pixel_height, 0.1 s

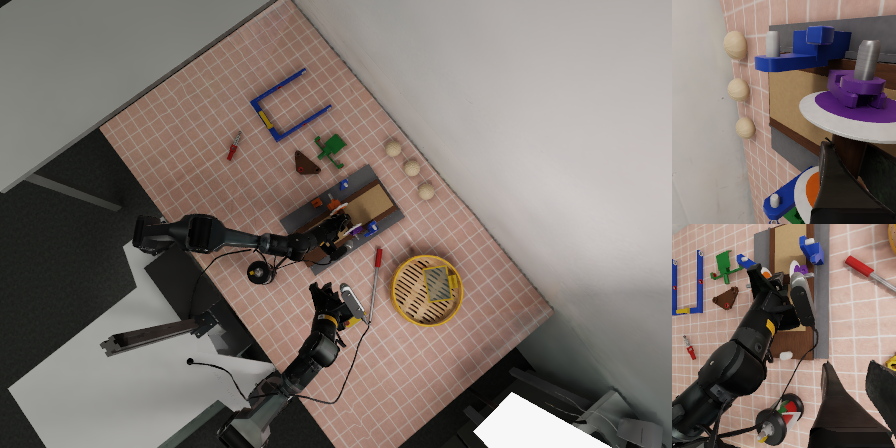R -11 1131 -11, 8 83 55, 50 44 -74, 26. L 29 1325 205, 61 65 45, -54 76 -36, 20. Camera 1400, 0 99 14, 100 0 0

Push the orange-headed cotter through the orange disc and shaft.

R331291269500500500501 L345221071500500500480
